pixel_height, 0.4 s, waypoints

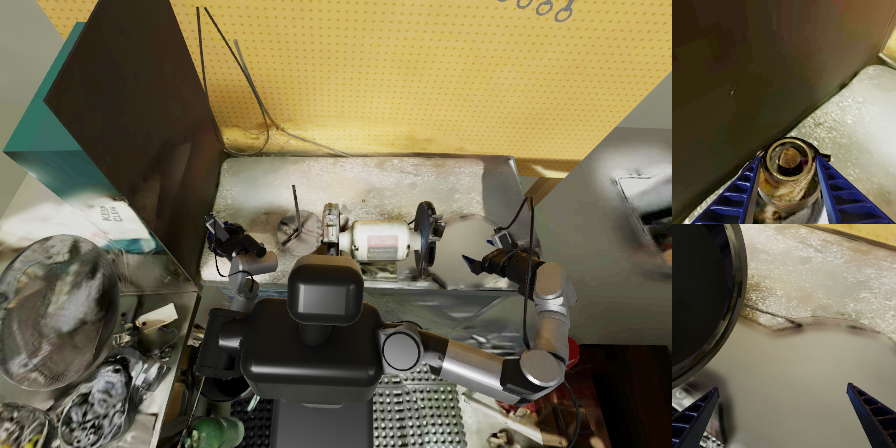R 477 1081 477, -40 62 68, 86 1 50, 103. L -388 1125 564, -62 43 66, 72 -4 70, 46. Camera 1256, 2 89 46, 100 -2 0

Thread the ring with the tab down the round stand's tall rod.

L215225154505496506510
